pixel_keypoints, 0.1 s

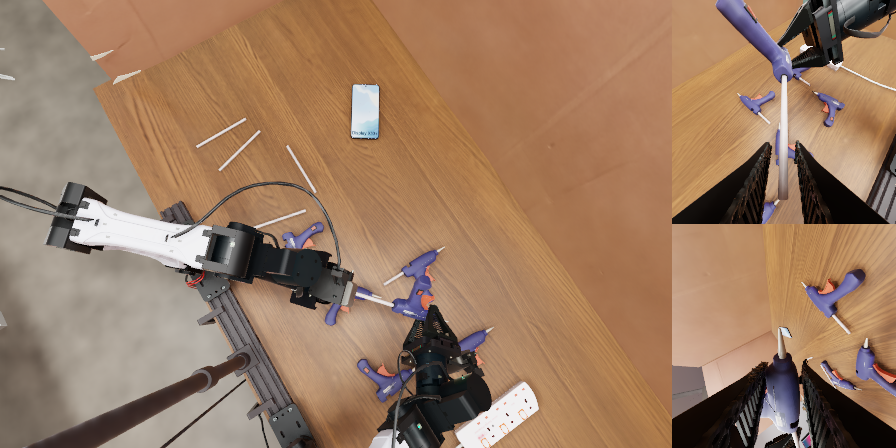R 181 180 789, 8 -76 64, -43 55 71, 31. L 13 125 769, 71 35 61, -28 94 -20, 23. Camera 999, 1 -21 -98

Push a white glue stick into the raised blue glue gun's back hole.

R596727500594633514588639486 L459571496505611496510584494
